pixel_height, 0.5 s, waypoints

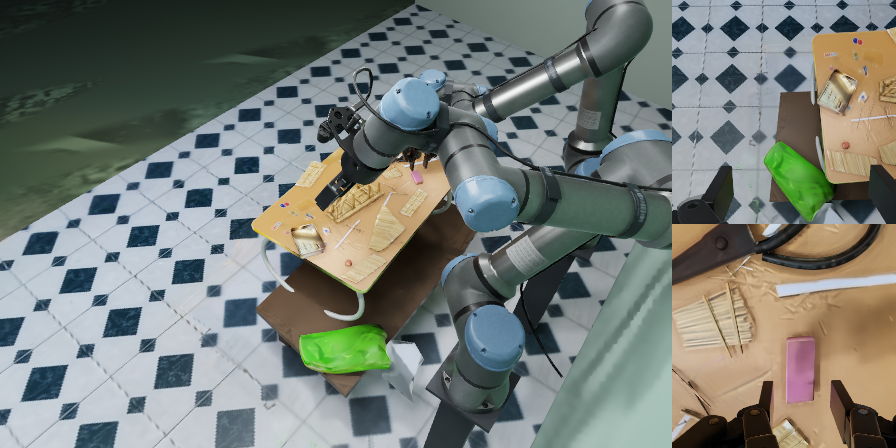R 269 1014 1217, 0 100 0, 97 0 24, 40. L 1 658 701, -37 88 31, 63 -1 78, 88. Camera 1073, 0 73 69, 100 0 0

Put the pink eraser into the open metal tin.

R417174018500501500461
